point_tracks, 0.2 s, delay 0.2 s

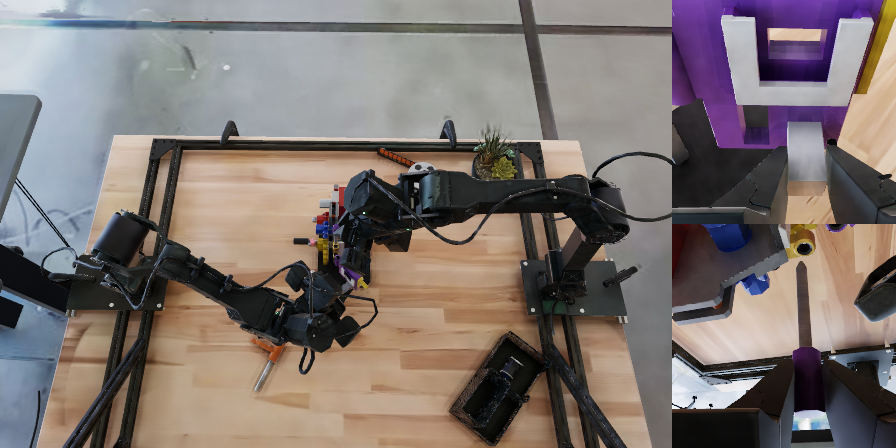R 6 10 868, -59 17 79, -26 89 -38, 11. L 18 136 978, 66 -30 69, 65 69 -32, 14. Camera 1030, 0 -41 -91
0: (382.9, 218.3, 0.774)
1: (341.6, 222.2, 0.874)
2: (337.2, 237.2, 0.862)
10: (304.1, 313.9, 0.895)
11: (350.0, 295.0, 0.972)
12: (339.3, 283.1, 0.983)

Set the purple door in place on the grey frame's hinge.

0: (382.8, 218.3, 0.774)
1: (340.8, 224.8, 0.872)
2: (338.0, 234.4, 0.865)
10: (302.2, 312.1, 0.897)
11: (345.9, 290.5, 0.977)
12: (339.6, 283.5, 0.983)
